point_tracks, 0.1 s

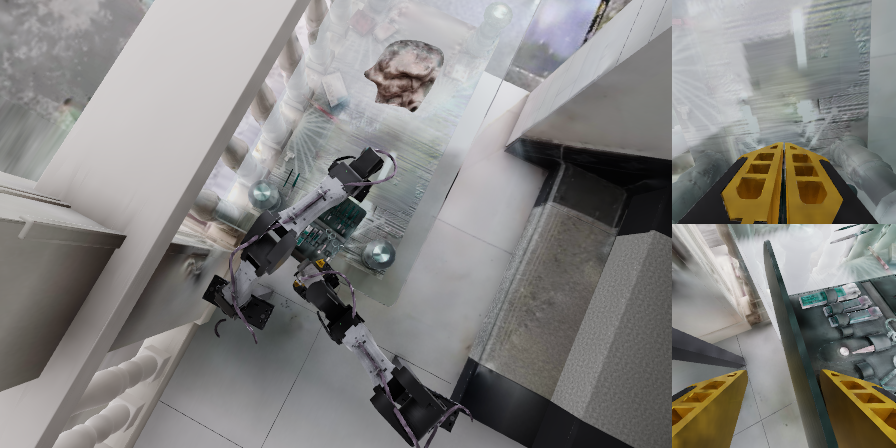R -81 146 1019, -46 -47 75, 77 -63 7, 67. L 62 -121 1046, 15 -7 99, 81 58 -8, 0. Camera 1043, 0 -13 -99
0: (326.6, 297.4, 0.928)
1: (298.1, 281.4, 1.016)
2: (320.4, 263.0, 1.022)
10: (351.8, 183.0, 0.927)
11: (358.6, 186.8, 1.045)
12: (353.2, 183.1, 1.047)

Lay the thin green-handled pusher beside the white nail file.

0: (330.0, 300.9, 0.946)
1: (302.7, 285.9, 1.036)
2: (324.4, 268.0, 1.043)
10: (355.1, 174.6, 0.906)
11: (362.7, 177.7, 1.022)
12: (357.3, 174.0, 1.024)
